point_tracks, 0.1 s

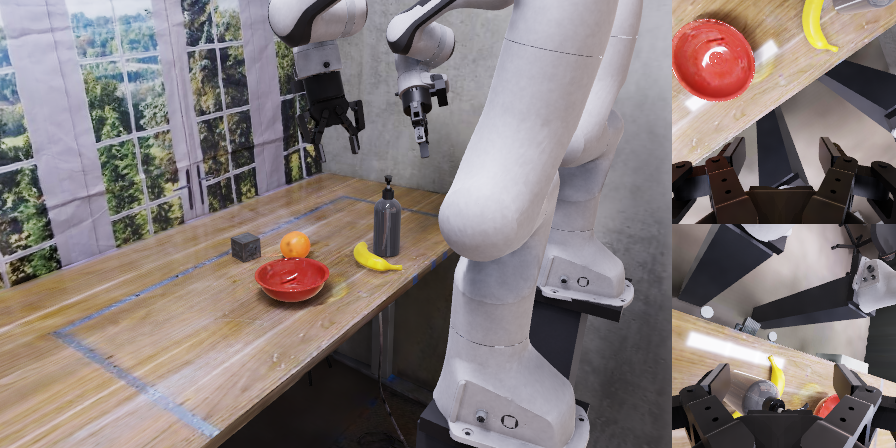R 219 -192 1317, 7 95 -32, -28 -29 -92, 85. L 4 -146 1058, 22 95 24, 92 -28 26, 62. Camera 569, 0 -93 -36
0: (417.4, 106.3, 1.355)
1: (425.3, 156.4, 1.365)
2: (420.2, 138.8, 1.269)
10: (325.0, 92.4, 1.029)
11: (356.6, 147.1, 1.069)
12: (319.3, 156.9, 1.048)

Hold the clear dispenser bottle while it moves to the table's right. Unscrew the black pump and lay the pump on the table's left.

0: (410.0, 125.8, 1.424)
1: (425.6, 168.0, 1.383)
2: (400.9, 147.8, 1.323)
10: (325.1, 96.2, 1.133)
11: (358.8, 142.1, 1.176)
12: (332.5, 153.8, 1.129)
